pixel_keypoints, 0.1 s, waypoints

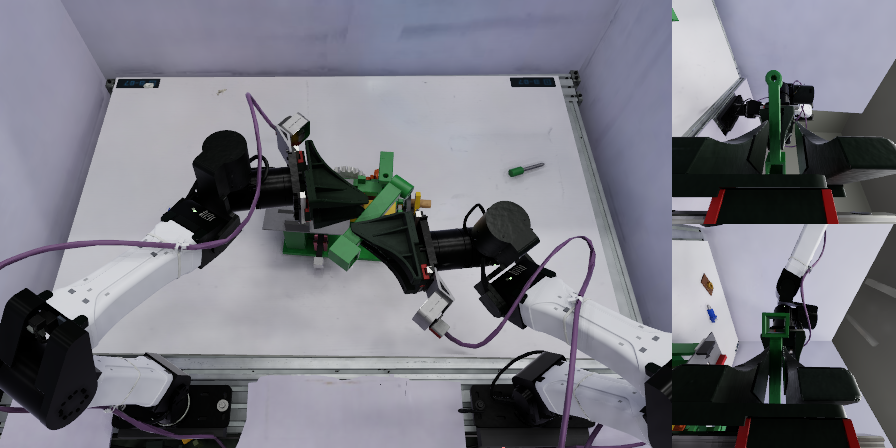R 32 16 727, -99 9 -12, 7 -44 -90, 16. L 32 -32 739, 99 -11 11, 5 -43 -90, 37. Camera 955, -2 -48 -88

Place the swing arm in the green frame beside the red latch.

R604505502522523493523514513 L426478495511453497508481497
